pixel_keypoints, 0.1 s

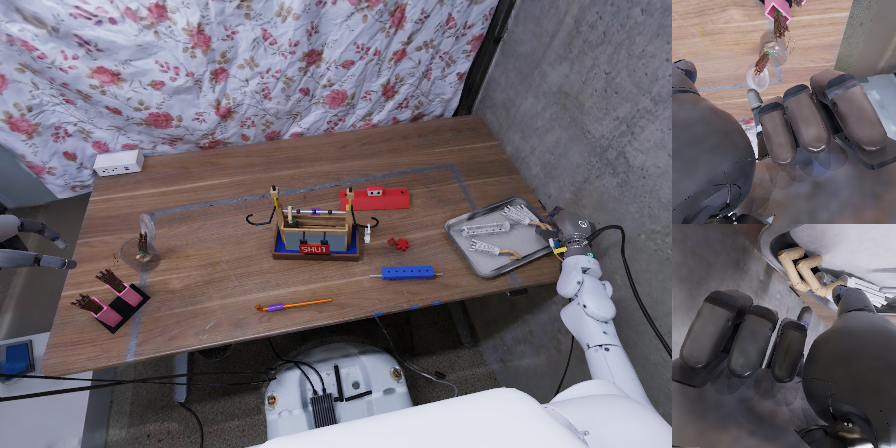R 618 2 991, 4 4 100, -74 68 0, 28, tips -46 -136 236, -45 -174 240, -20 -140 138, -1 -141 133, 16 -150 128. L -496 62 605, 27 57 77, -71 -43 56, 55, tips -90 131 214, -92 201 219, -43 153 124, -25 150 119, -9 162 112. Camera 878, 0 -57 -83

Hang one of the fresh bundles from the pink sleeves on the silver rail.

R742491463721484468706504468t500499500i500501500m500500500r500500500 L181493568233538551244564564
